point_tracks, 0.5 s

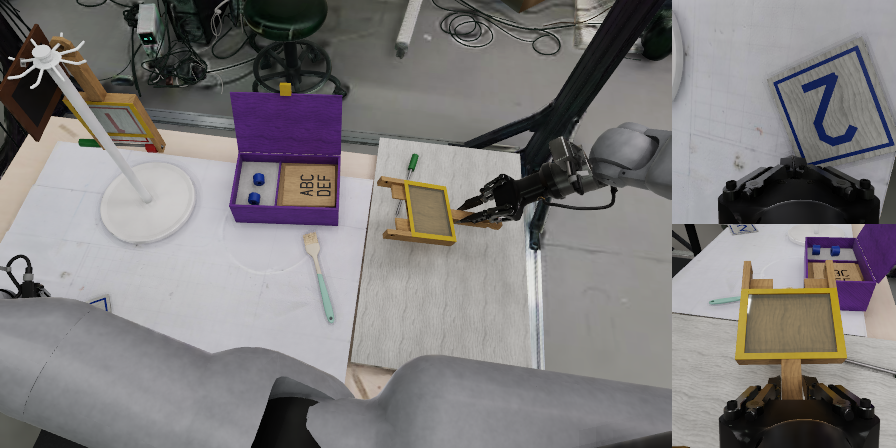R 249 -16 886, -76 34 56, -5 -88 47, 22. L -555 168 888, -6 16 99, 0 99 -16, 0. Camera 872, 0 -47 -88
0: (518.6, 193.6, 0.819)
1: (461.5, 225.1, 0.876)
2: (457.8, 206.9, 0.896)
10: (22.4, 309.0, 0.770)
11: (60.1, 312.3, 0.886)
12: (61.1, 302.2, 0.890)

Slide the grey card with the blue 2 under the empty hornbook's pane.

0: (518.6, 193.7, 0.818)
1: (460.4, 220.3, 0.881)
2: (458.7, 211.6, 0.890)
10: (23.9, 339.4, 0.747)
11: (63.8, 338.7, 0.863)
12: (64.9, 328.2, 0.867)
